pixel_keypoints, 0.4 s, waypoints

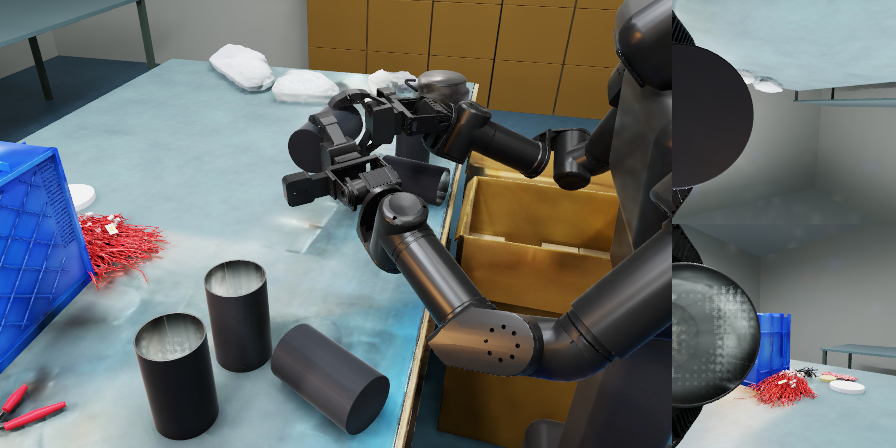R -25 -190 1145, -96 17 -21, 3 83 56, 94. L -42 -166 1114, -41 -47 78, -8 -84 -54, 91. Camera 663, -1 -85 -53

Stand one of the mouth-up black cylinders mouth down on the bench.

R553343509496314509498394512 L503410500476340504481407496
